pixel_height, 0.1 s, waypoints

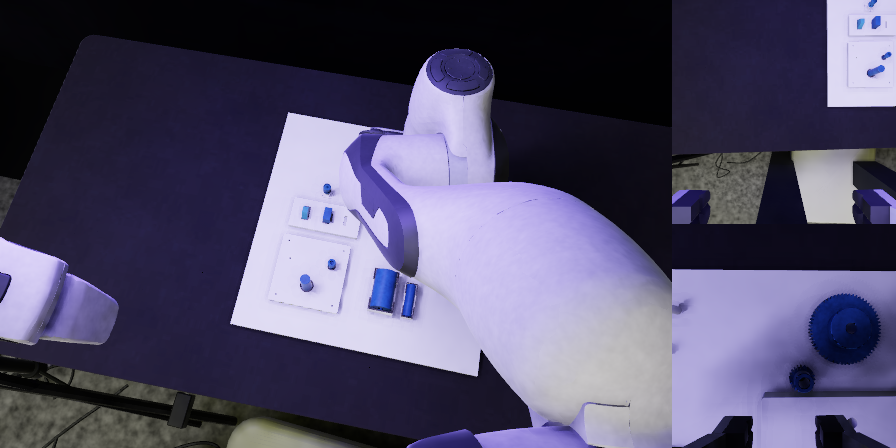R 136 733 335, 2 100 1, 98 -2 -20, 34. L -290 493 87, 1 100 -2, 98 -1 -21, 78. Camera 807, 0 94 33, 100 0 0

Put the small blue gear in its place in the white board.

R431175068499500503501 L035310314500500500501
